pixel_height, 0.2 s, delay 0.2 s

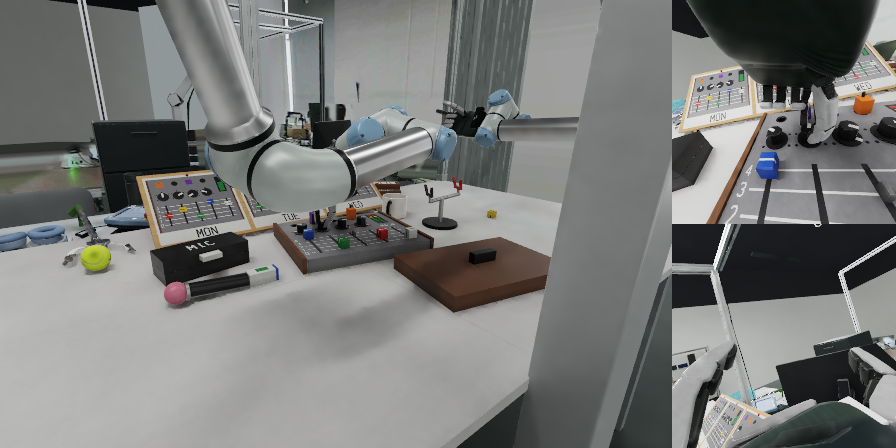R 475 3 1702, -92 -37 9, -2 27 96, 94, tips 37 78 213, 34 190 206, 11 102 144, -14 105 142, -31 108 141. L -42 336 1046, 0 100 0, -63 0 78, 28, tips -29 98 211, -31 140 212, -14 98 148, 10 103 143, 26 109 141. Camera 398, 0 31 95, 100 0 0

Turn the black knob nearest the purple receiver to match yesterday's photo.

Rm500500500 L322223062501481500492t500500500i500500500
